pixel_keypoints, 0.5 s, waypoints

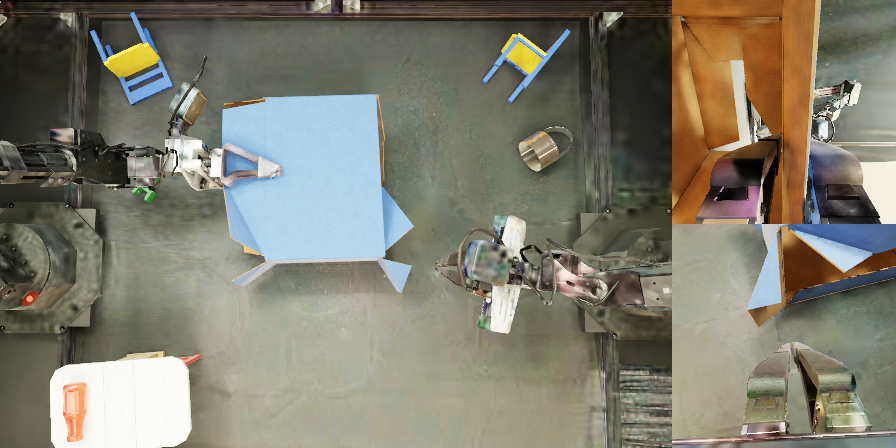R 155 63 756, -71 -5 71, 19 -97 12, 0. L -86 -73 717, 100 -2 -1, -1 -11 -99, 3. Camera 848, -1 -10 -99

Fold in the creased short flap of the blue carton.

R666665503587642501591623500 L351423500437419503439423497
